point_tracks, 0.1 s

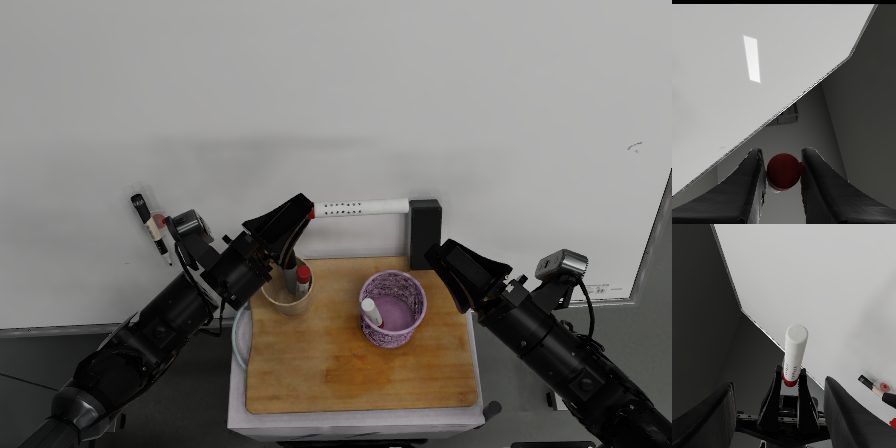R 119 33 576, -73 -66 18, 3 23 97, 44. L -43 -13 595, 68 -70 19, 1 -25 -97, 20. Camera 813, -2 -43 -90
0: (533.3, 332.1, 0.554)
1: (450.7, 249.3, 0.544)
2: (440.9, 259.6, 0.607)
10: (220.4, 289.9, 0.572)
11: (296.9, 207.1, 0.576)
12: (298.8, 216.7, 0.614)

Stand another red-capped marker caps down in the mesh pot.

0: (533.5, 330.1, 0.554)
1: (452.7, 246.3, 0.542)
2: (441.1, 257.1, 0.606)
10: (219.1, 289.0, 0.569)
11: (296.9, 207.5, 0.575)
12: (298.9, 214.1, 0.602)
